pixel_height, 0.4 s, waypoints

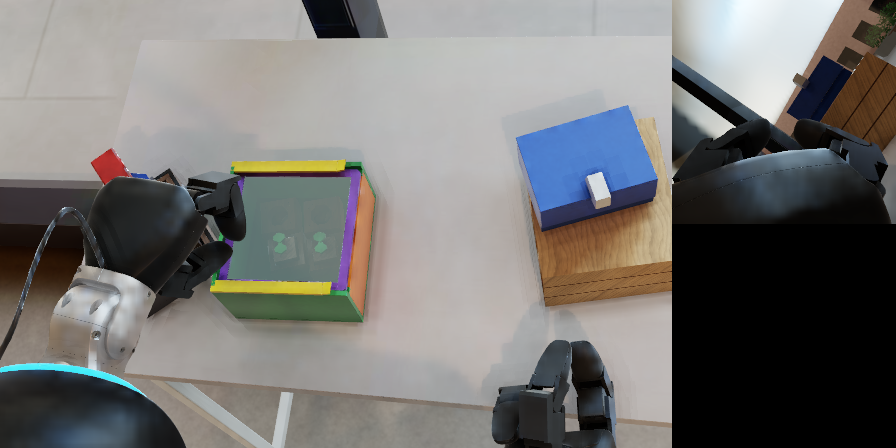R 11 763 236, 12 -39 91, 50 82 28, 20, tips -20 74 128, -20 99 122, -51 43 53. L -253 696 329, 35 91 23, 48 -39 79, 6, tips 19 76 122, 12 82 120, 47 33 51. Camera 854, -20 88 42, 97 23 0

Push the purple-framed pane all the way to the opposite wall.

R569351092500500500506t500500500i500500500 L197231193514511487506t500500500
